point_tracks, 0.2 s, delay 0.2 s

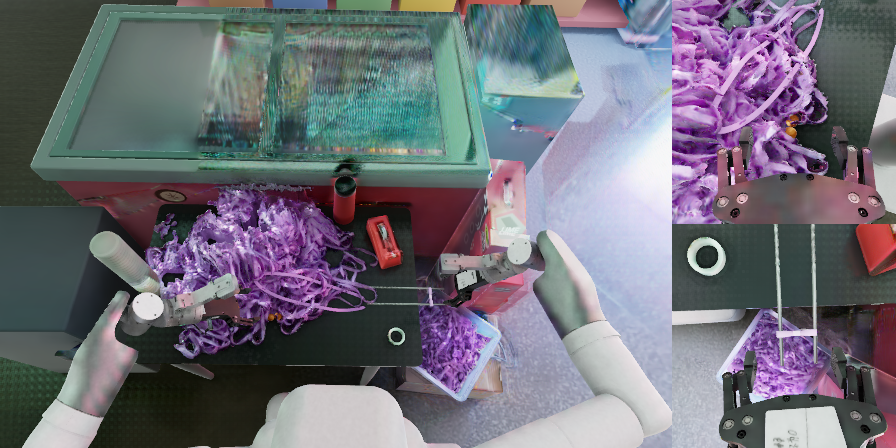R 294 169 1075, -51 40 76, 1 -88 47, 67. L -212 198 998, 70 6 71, 37 82 -43, 69. Camera 1128, 1 -47 -88
0: (483.6, 274.1, 0.984)
1: (449.9, 304.4, 1.055)
2: (446.0, 272.9, 1.096)
10: (203.6, 309.6, 0.913)
11: (254.4, 322.3, 0.979)
12: (244.3, 288.9, 1.018)

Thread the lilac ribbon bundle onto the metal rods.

done
